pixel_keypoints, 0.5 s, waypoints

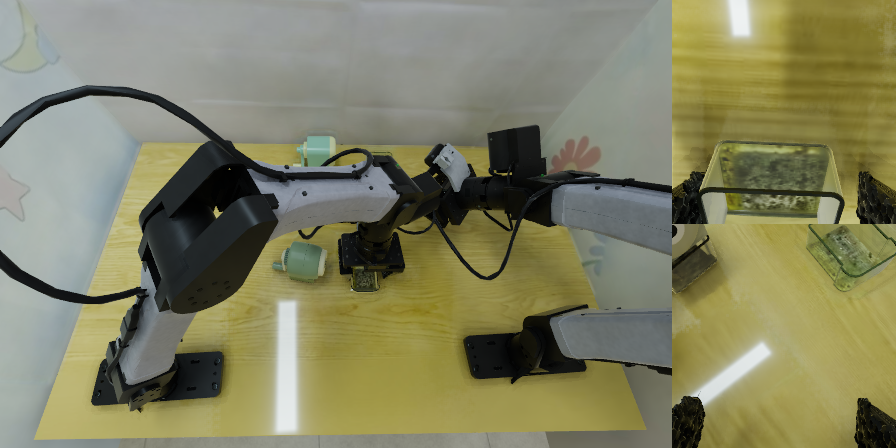R 180 -57 646, -58 -4 81, 60 -70 39, 71. L 59 95 621, -3 61 79, 100 -3 6, 66. Camera 609, 3 -46 -89

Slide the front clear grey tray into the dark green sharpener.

R644455500576483498600435502 L538502373558559399497550410
